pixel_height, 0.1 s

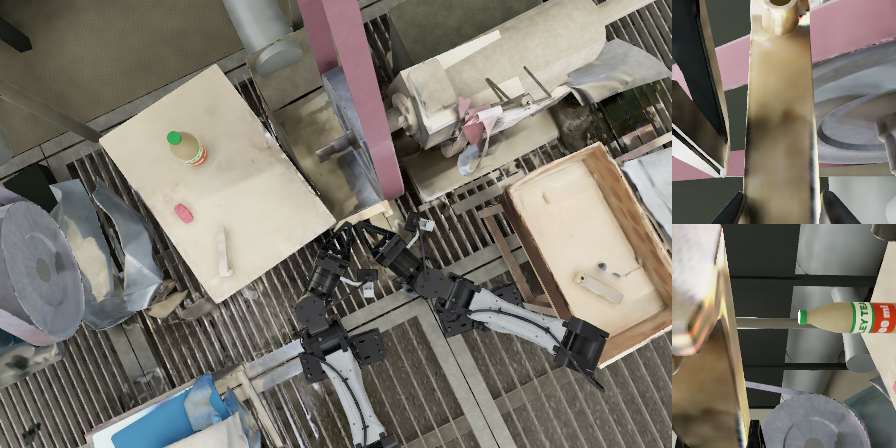R 57 1210 74, -75 3 66, 6 100 2, 97. L 22 1183 70, 41 -3 91, 0 100 3, 27. Camera 1487, 0 100 7, 100 0 0

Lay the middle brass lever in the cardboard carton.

R364223302503501507501 L346229305500500500473
